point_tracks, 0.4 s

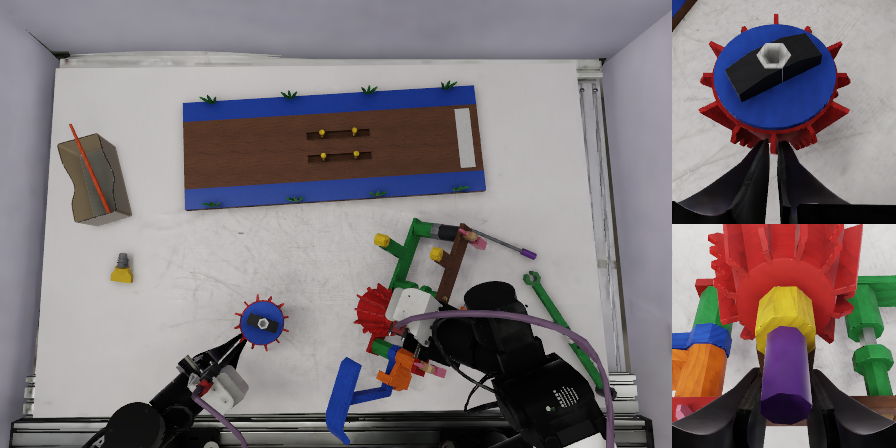R 130 160 660, -58 -7 81, 36 -91 18, 22. L -149 183 655, 64 -57 51, 64 77 5, 3. Camera 841, 1 -13 -99
0: (486.0, 350.2, 0.562)
1: (414.9, 339.1, 0.656)
2: (423.7, 313.4, 0.663)
10: (174.9, 402.9, 0.594)
11: (244.4, 347.5, 0.656)
12: (235.0, 336.5, 0.655)

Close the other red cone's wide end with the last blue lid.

0: (446.9, 354.8, 0.543)
1: (404.5, 344.4, 0.656)
2: (406.6, 331.4, 0.659)
10: (175.0, 402.9, 0.594)
11: (244.0, 346.9, 0.656)
12: (235.6, 337.2, 0.655)
